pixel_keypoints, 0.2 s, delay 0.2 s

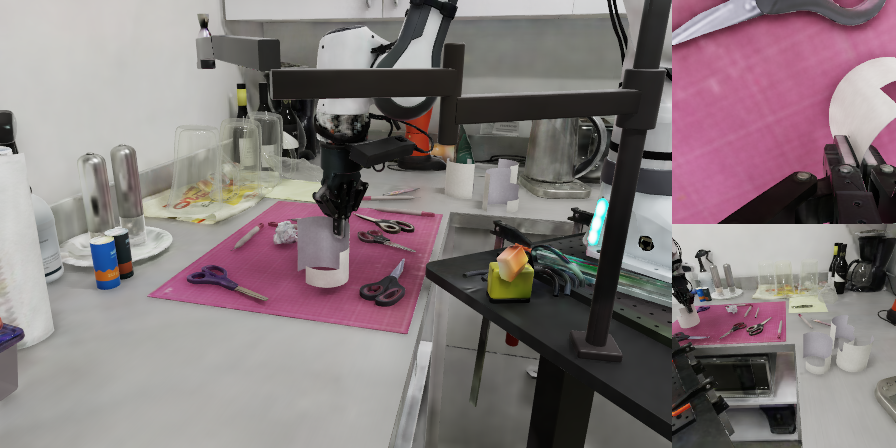R 8 12 936, -1 94 34, -68 24 -70, 4. Camera 413, 0 -95 -33

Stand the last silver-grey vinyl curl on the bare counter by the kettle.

R532373604535462595528464601
